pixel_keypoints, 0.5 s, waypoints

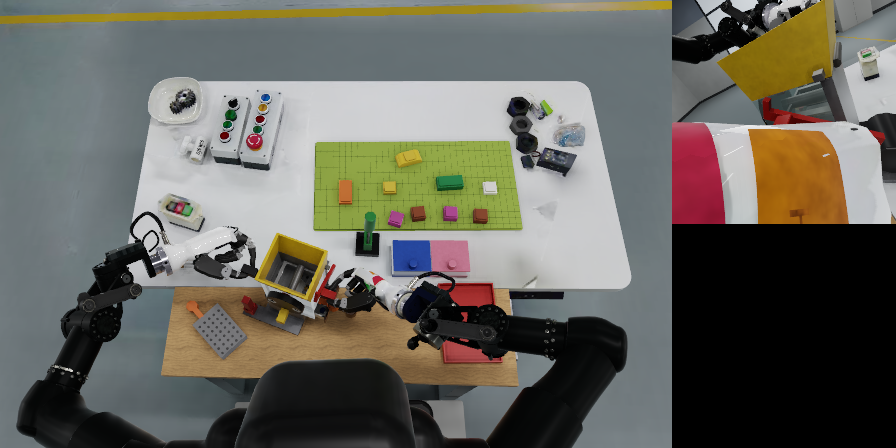R -14 143 1077, -100 4 9, 4 -64 77, 21, tips -71 113 181, -80 164 200, -69 120 145, -87 120 134, -108 124 127. L -169 91 1049, 82 57 -4, 52 -71 47, 17, tips -1 144 170, 5 186 182, 17 144 132, 32 153 122, 53 161 116. Camera 1207, -2 -41 -91

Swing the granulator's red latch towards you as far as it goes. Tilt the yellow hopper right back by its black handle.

R553605501493624494494590508t500497500i500507501 L364507488418553486411567491i500500500
